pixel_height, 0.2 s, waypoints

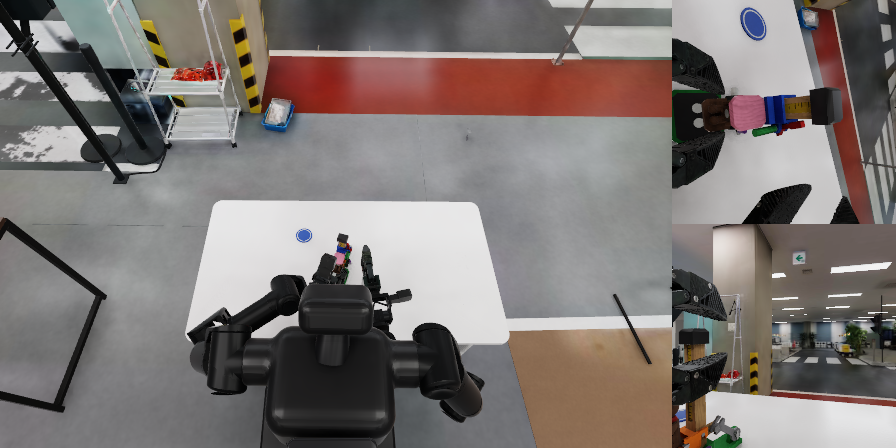R 110 1177 649, -12 0 99, 0 100 0, 39. L 9 1278 627, 28 62 73, 92 3 -39, 45. Camera 1384, 1 84 54, 100 -1 0

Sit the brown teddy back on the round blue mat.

L337267102500498500501
